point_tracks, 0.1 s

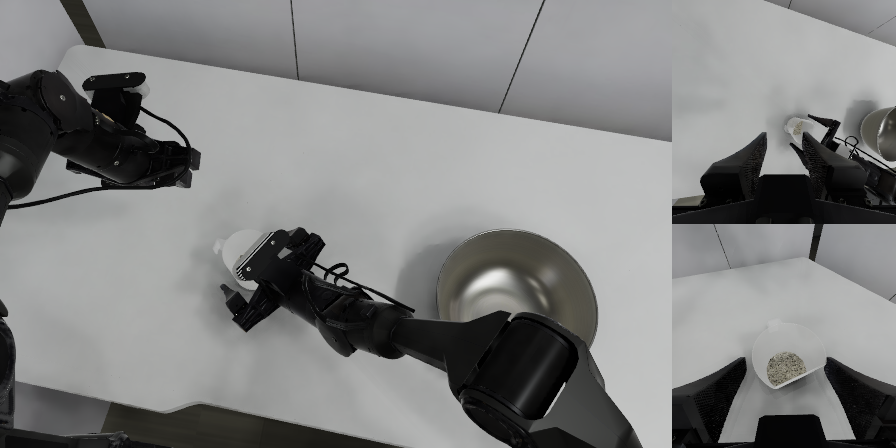R -121 59 861, -62 -24 74, 65 -69 32, 100. L -214 -58 741, 27 22 94, 96 0 -27, 47. Camera 853, 0 -43 -90
0: (300.8, 291.3, 0.772)
1: (224.2, 294.3, 0.842)
2: (281.1, 235.7, 0.880)
10: (105.9, 144.6, 0.628)
11: (189.8, 177.6, 0.732)
12: (143.1, 178.6, 0.750)

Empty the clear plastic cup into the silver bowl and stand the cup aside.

0: (299.4, 287.7, 0.778)
1: (224.0, 290.9, 0.849)
2: (280.9, 233.4, 0.887)
10: (105.9, 144.8, 0.628)
11: (189.4, 177.7, 0.732)
12: (143.6, 178.6, 0.750)
